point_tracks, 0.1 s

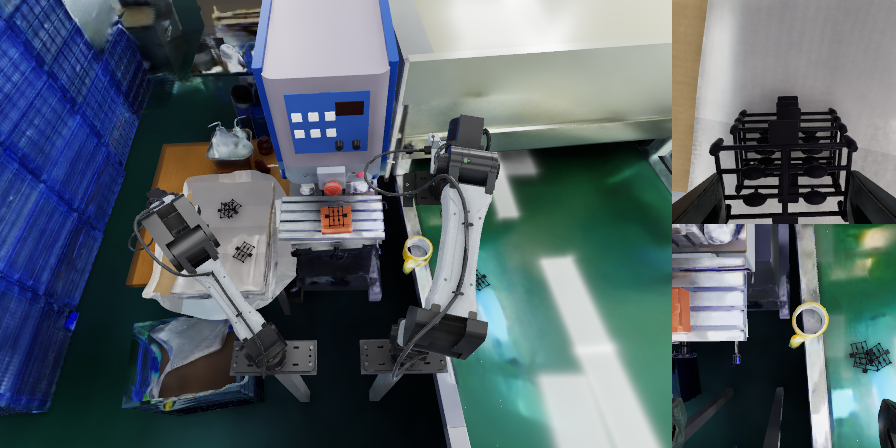R 206 -63 772, 1 7 100, 100 -1 -1, 98. L -429 63 1108, -1 40 92, 98 -16 8, 61. Camera 1106, -1 -52 -85
0: (448.4, 184.6, 0.652)
1: (404.1, 195.0, 0.773)
2: (459.0, 194.7, 0.771)
10: (182.7, 229.4, 0.998)
11: (210.9, 242.3, 1.111)
12: (184.2, 246.6, 1.105)

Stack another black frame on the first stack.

0: (448.4, 184.6, 0.652)
1: (404.1, 195.0, 0.773)
2: (458.9, 194.7, 0.771)
10: (183.8, 230.8, 1.005)
11: (210.5, 243.8, 1.117)
12: (187.5, 247.7, 1.112)
